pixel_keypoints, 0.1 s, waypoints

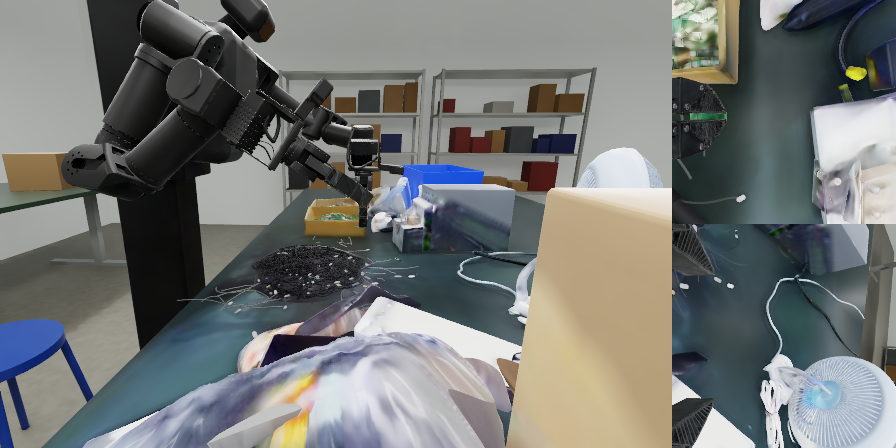R 60 -40 621, 80 51 31, 22 23 -95, 108. L 89 -3 1105, 0 97 24, -5 24 -97, 7. Camera 323, 0 -97 -24

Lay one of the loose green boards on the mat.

L527456499527510503527508495
